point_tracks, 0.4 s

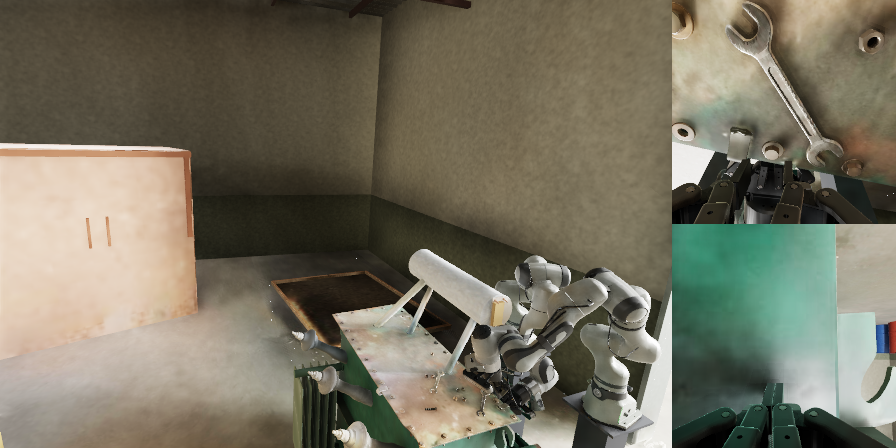R 672 787 1528, -87 32 -37, 45 23 -86, 3. L 655 693 1492, 32 85 43, -52 -22 82, 32. Camera 1097, 0 -97 -26
0: (515.6, 397.2, 1.572)
1: (493.6, 409.4, 1.538)
2: (498.2, 413.1, 1.518)
10: (491.6, 373.2, 1.441)
11: (490.1, 389.1, 1.513)
12: (501.2, 396.7, 1.470)

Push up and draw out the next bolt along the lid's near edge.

0: (515.9, 394.8, 1.570)
1: (493.8, 407.0, 1.536)
2: (498.4, 410.7, 1.516)
10: (492.6, 377.5, 1.452)
11: (491.0, 393.1, 1.525)
12: (502.0, 400.7, 1.482)
